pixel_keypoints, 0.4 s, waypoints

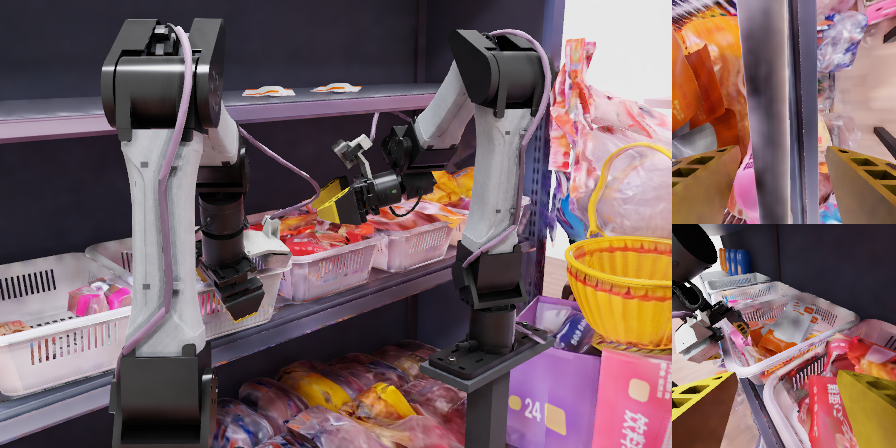R -25 -28 1099, -96 27 -10, -16 -23 96, 80. L -162 111 973, -6 80 59, 58 51 -63, 70. Camera 412, 0 -97 -25

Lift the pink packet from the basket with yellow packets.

R553447500490484497481465502 L387509494405626504380581493
